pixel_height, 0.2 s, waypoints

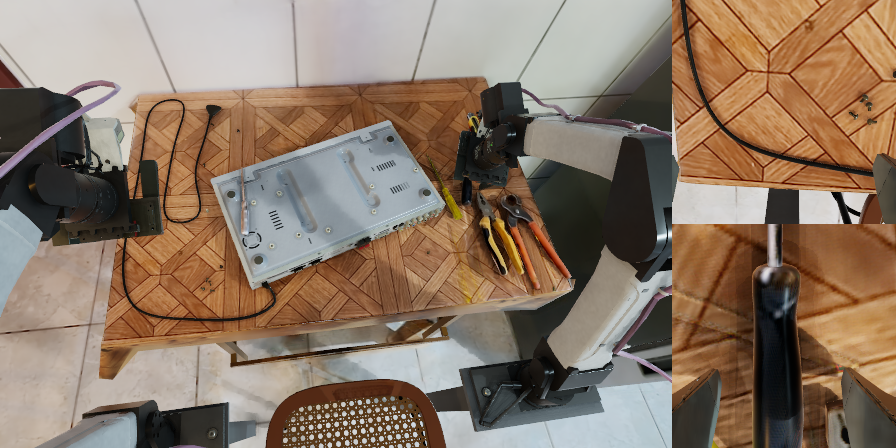R 329 675 461, 8 91 41, 98 0 -17, 54. L -283 513 248, -10 89 44, 99 3 16, 86. Camera 694, 5 89 46, 100 -5 0

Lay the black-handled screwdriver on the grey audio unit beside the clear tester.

R469181019500500500501 L128230188502504498501
